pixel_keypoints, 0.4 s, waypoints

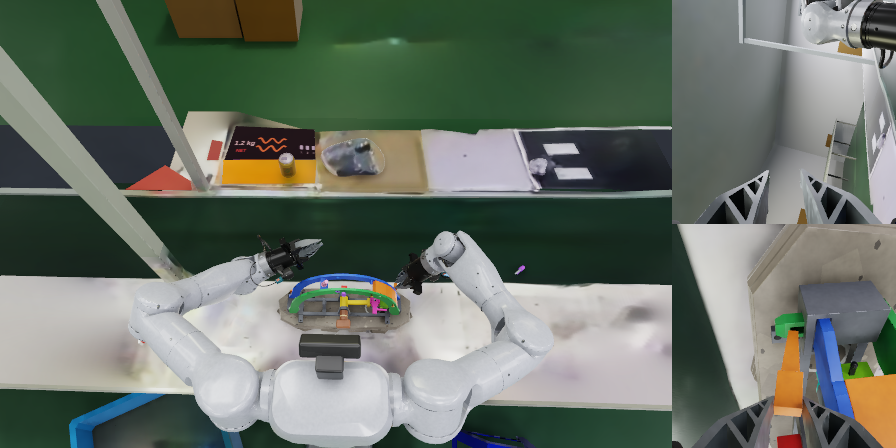R 198 197 1286, -55 53 65, -2 77 -64, 13. L -53 52 1178, 91 -41 -7, 32 59 74, 17. Camera 1317, -2 -53 -85

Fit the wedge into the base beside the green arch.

R585568502559589499560597505 L446550500484531500480521500
